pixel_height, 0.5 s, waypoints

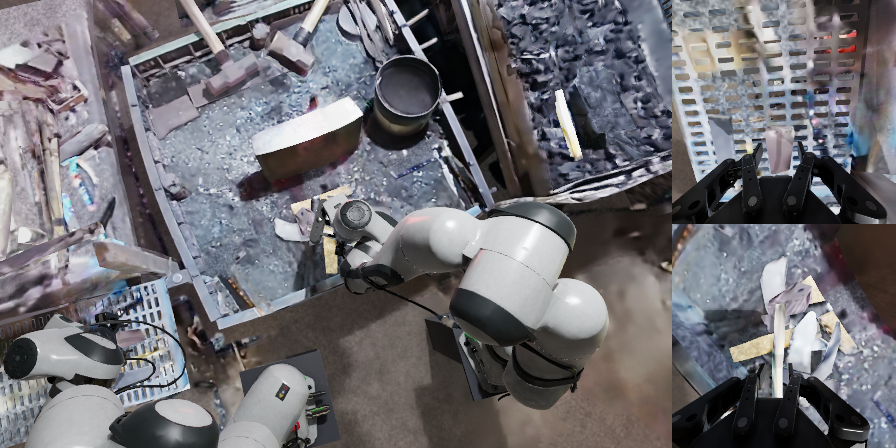R 19 1204 188, -7 100 2, 25 0 97, 40. L -542 1068 -100, 0 100 0, -26 0 96, 61. Camera 1304, 0 98 18, 100 0 0

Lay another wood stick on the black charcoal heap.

R341237076500500500500 L126339238500501500499
